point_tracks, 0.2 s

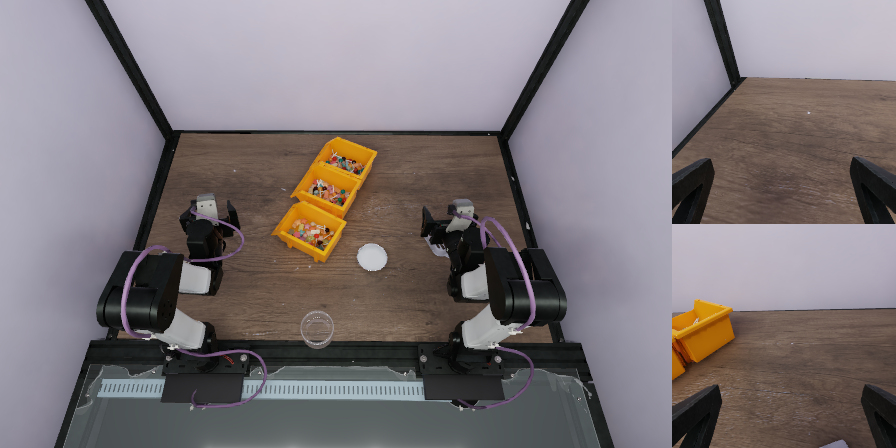R 282 -37 981, -13 -76 64, 99 -7 12, 88. L -334 -46 985, -20 -72 66, 98 -14 15, 88. Camera 953, 0 -50 -86
0: (457.1, 245.8, 0.905)
1: (422.3, 211.4, 0.975)
2: (460.9, 208.6, 0.988)
10: (210.0, 240.4, 0.905)
11: (231.7, 204.2, 0.993)
12: (190.4, 209.5, 0.977)

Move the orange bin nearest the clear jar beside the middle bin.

0: (455.1, 245.0, 0.892)
1: (428.2, 208.7, 0.963)
2: (453.0, 207.5, 0.971)
10: (210.8, 238.5, 0.906)
11: (228.0, 203.8, 0.992)
12: (199.4, 206.0, 0.981)
